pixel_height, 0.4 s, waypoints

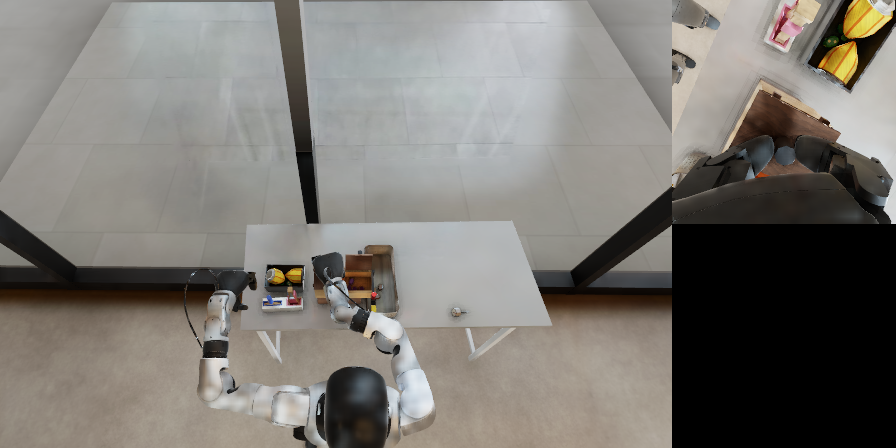R -46 1045 478, -9 99 12, -49 -15 86, 15, tips -19 88 122, -17 111 114, -53 60 56. L -264 1035 407, 17 98 -6, 27 1 96, 47, tips 4 54 129, 5 110 133, 42 40 59. Camera 1204, -1 85 53, 100 1 0

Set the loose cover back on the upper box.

R325274164504500499485t500500500 L249297168500500500507t500500500i500500500m500500500
